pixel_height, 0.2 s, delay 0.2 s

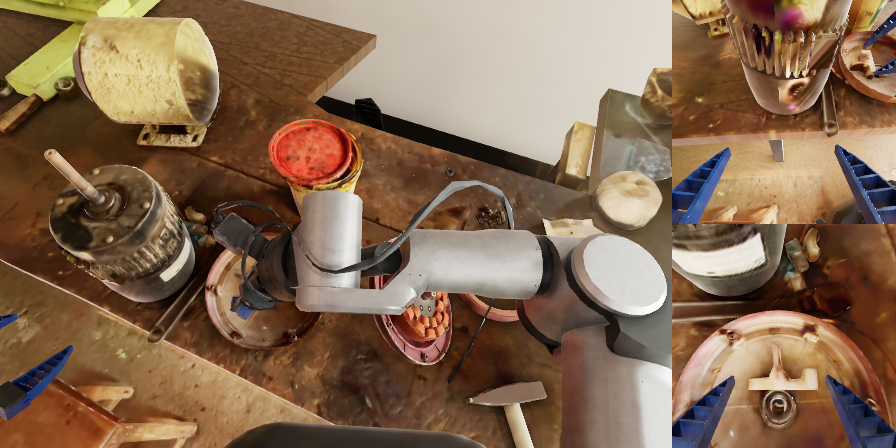R -134 607 255, -47 83 29, 54 1 84, 90. L -418 542 135, 36 57 74, 90 -2 -43, 102. Camera 659, 0 86 51, 100 0 0

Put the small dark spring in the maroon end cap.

R290247099498515497477
